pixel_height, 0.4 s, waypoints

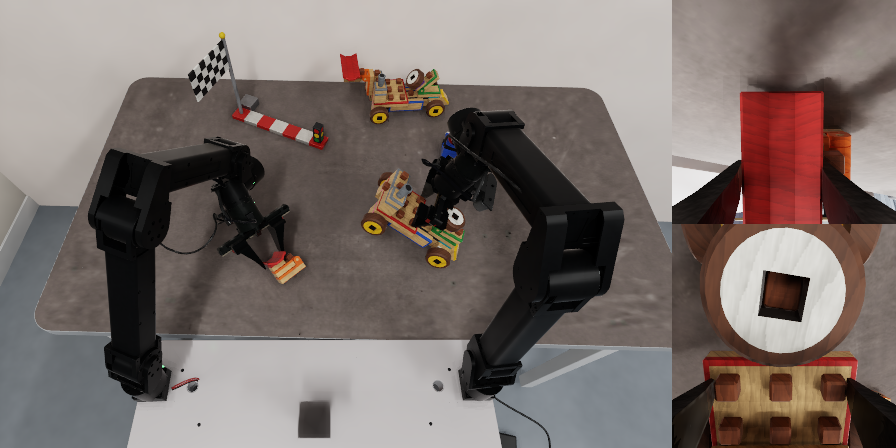R 179 694 459, -37 93 3, -34 -11 -93, 77. L -130 788 392, 43 76 -50, 76 -1 65, 43. Camera 836, 1 86 52, 100 -1 0

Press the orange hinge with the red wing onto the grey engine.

R421208142500499501459 L271252076498500500457
